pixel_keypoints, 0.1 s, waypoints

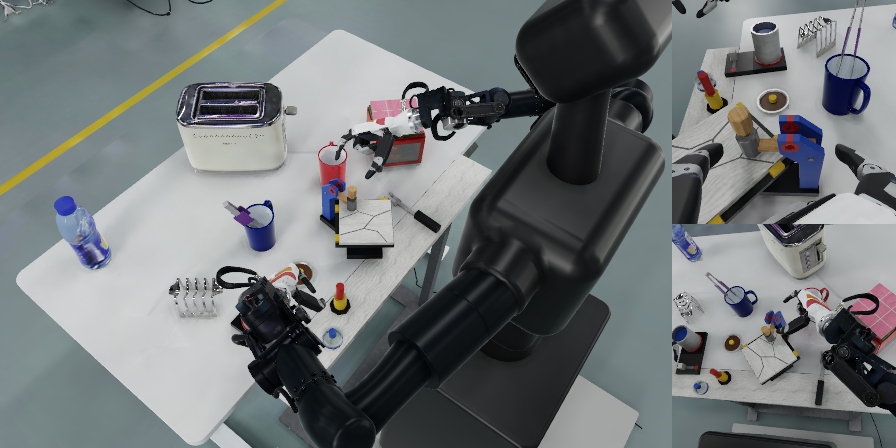R 35 -133 1284, -56 83 0, -74 -50 45, 81, tips -15 80 203, -18 183 213, -23 117 143, -43 121 142, -62 127 142. L -40 137 1096, 67 40 63, -36 -56 74, 30, tips 1 120 183, 6 176 185, 14 135 130, 34 139 128, 53 146 128. Camera 1135, 0 -59 -81

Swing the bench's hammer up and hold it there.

R556370481545453475507420480t500499500i500501500 L433575501475593502485622498t500501500i500499500l500500500
